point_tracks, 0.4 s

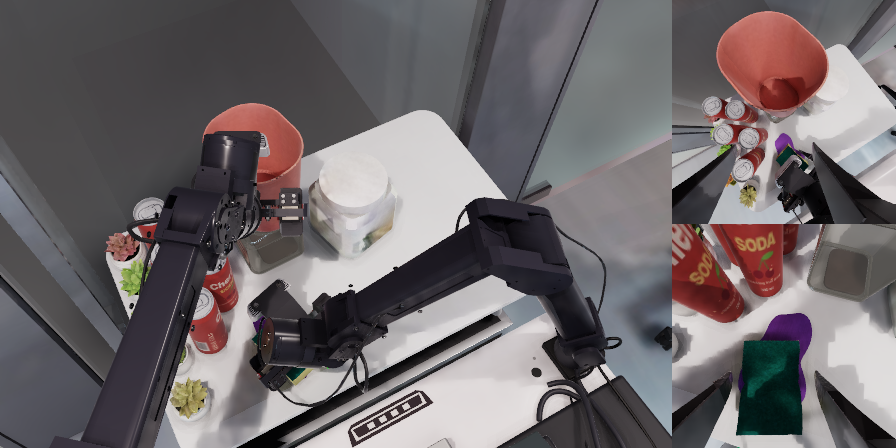R -76 185 1048, -38 10 92, 70 -61 36, 87. L -121 -17 883, 0 -6 100, 100 0 0, 87. Camera 1035, 0 -53 -85
0: (314.9, 344.4, 0.938)
1: (263.7, 362.7, 1.028)
2: (312.1, 317.4, 1.067)
10: (232.8, 215.7, 0.764)
11: (286.4, 211.6, 0.883)
12: (207.2, 211.9, 0.883)

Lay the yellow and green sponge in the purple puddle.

0: (350.5, 318.8, 0.884)
1: (292.5, 339.7, 0.975)
2: (343.2, 292.9, 1.014)
10: (233.0, 215.7, 0.764)
11: (286.8, 211.6, 0.883)
12: (207.1, 211.9, 0.883)
